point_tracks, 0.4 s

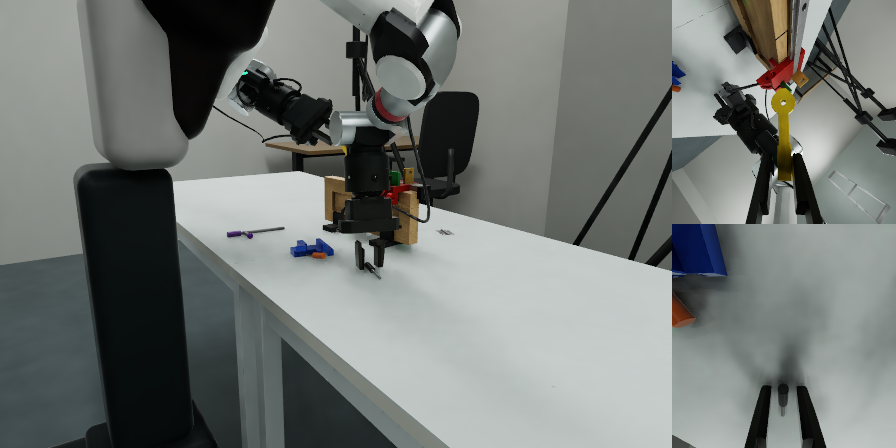R 66 73 972, 0 97 25, 95 -8 30, 26. L -7 -199 1094, 81 56 -18, 59 -75 31, 16. Camera 328, 0 -97 -25
0: (370.4, 201.5, 0.942)
1: (358.3, 262.4, 0.965)
2: (380.0, 260.1, 0.979)
10: (290.2, 106.2, 1.116)
11: (337.7, 128.7, 1.099)
12: (328.3, 139.8, 1.088)

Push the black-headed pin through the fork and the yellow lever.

0: (370.0, 202.6, 0.942)
1: (363.9, 262.8, 0.968)
2: (373.8, 261.7, 0.975)
10: (290.2, 106.3, 1.116)
11: (335.6, 131.2, 1.097)
12: (330.3, 137.5, 1.091)
